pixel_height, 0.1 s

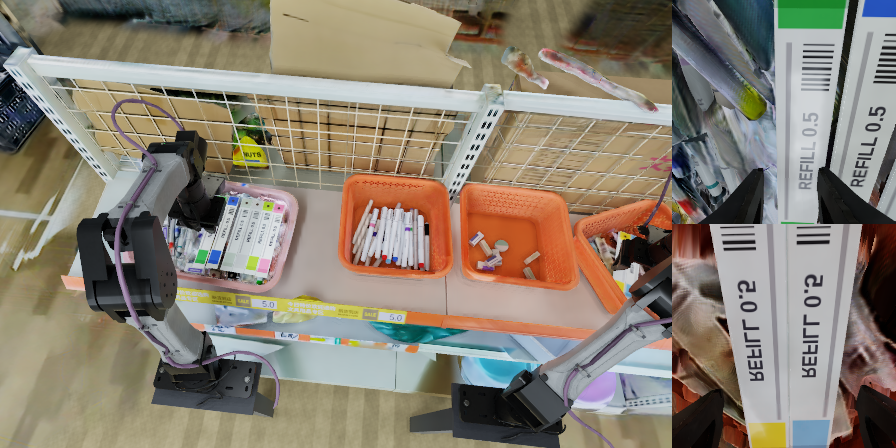R 710 871 340, -1 100 -1, 91 0 -41, 67. L -277 802 412, -5 100 -4, 99 4 -13, 28. Camera 909, 2 88 47, 100 -2 0

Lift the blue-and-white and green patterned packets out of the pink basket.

R631272037500500500501 L209224119503502495499
